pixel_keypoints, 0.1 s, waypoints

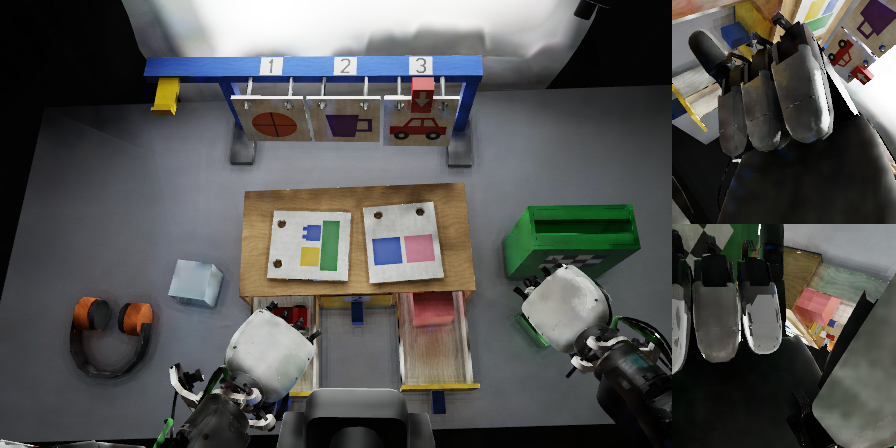R 331 139 775, -1 39 92, 49 80 -34, 81, tips 36 128 71, 40 21 79, 26 76 4, 40 74 -8, 53 73 -26. L -79 206 730, 41 52 75, 45 -83 32, 31, tips 36 -102 71, 36 -45 73, 20 -73 12, 33 -72 -2, 47 -71 -16. Camera 862, -7 -35 -93

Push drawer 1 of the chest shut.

R766611500705598501751692499t500500500i500500500 L402739467453758475428799483t500500500i500500500
